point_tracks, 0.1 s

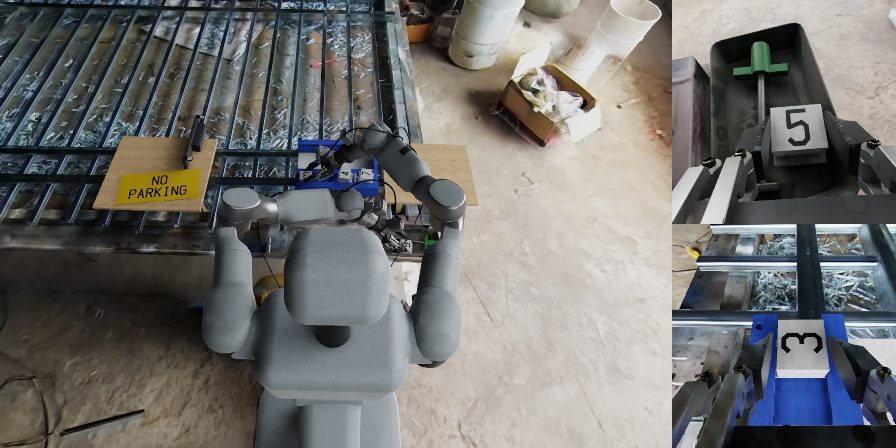R -107 -176 1333, -79 33 52, -1 -86 52, 48. L 250 73 1326, 69 47 55, -17 84 -51, 43. Camera 1206, 3 -51 -86
0: (332.4, 161.3, 1.270)
1: (306.1, 182.7, 1.315)
2: (306.6, 167.8, 1.350)
10: (384.9, 228.9, 1.260)
11: (405.0, 252.2, 1.310)
12: (406.3, 236.8, 1.342)

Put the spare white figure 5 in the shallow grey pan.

0: (332.3, 161.3, 1.270)
1: (306.1, 182.8, 1.315)
2: (306.6, 167.8, 1.350)
10: (384.7, 229.5, 1.267)
11: (405.1, 247.2, 1.327)
12: (405.6, 242.4, 1.338)
